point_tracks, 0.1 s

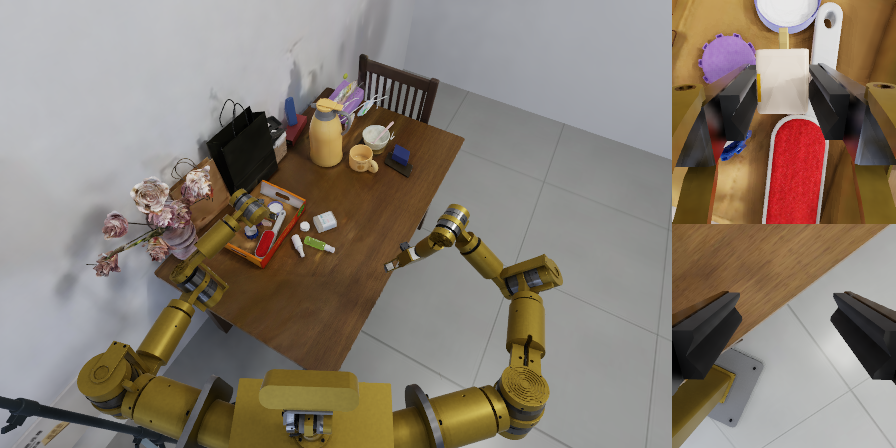R 214 149 1340, -18 31 93, 92 -29 27, 64. L -279 -21 1522, 5 15 99, 99 13 -7, 33. Camera 1334, 1 -55 -83
0: (408.4, 258.6, 1.228)
1: (385.9, 269.9, 1.328)
2: (406.6, 262.4, 1.351)
10: (259.3, 213.4, 1.404)
11: (273.2, 219.7, 1.520)
12: (260.3, 218.0, 1.524)

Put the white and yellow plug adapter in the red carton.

0: (408.5, 258.6, 1.228)
1: (385.9, 269.9, 1.328)
2: (406.7, 262.3, 1.351)
10: (259.7, 214.4, 1.411)
11: (272.2, 220.4, 1.528)
12: (262.1, 219.1, 1.531)
